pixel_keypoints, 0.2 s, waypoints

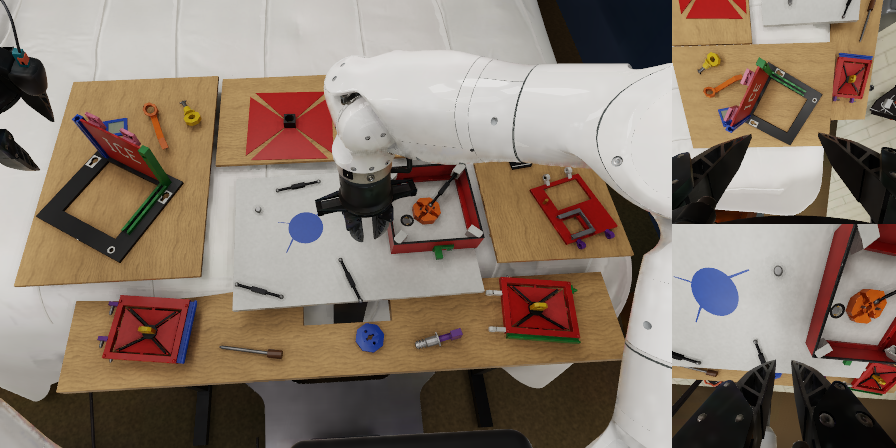R 53 19 681, 6 61 79, 98 -19 7, 18. L -428 -120 601, 0 44 90, 6 89 -44, 83. Camera 735, 0 -44 -90

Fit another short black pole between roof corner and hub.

R504486518501564508520552513 L141281500192421500210333500
